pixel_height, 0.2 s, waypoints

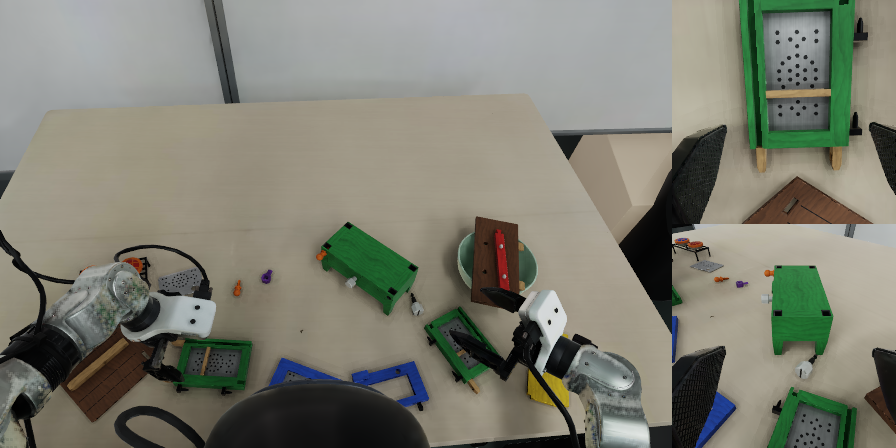R 202 549 286, -74 23 63, 65 1 76, 82. L -200 621 261, 33 94 -2, -6 0 -100, 81. Camera 671, 2 78 63, 100 -2 0

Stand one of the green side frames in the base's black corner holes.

R473315122 L189352049498499499501
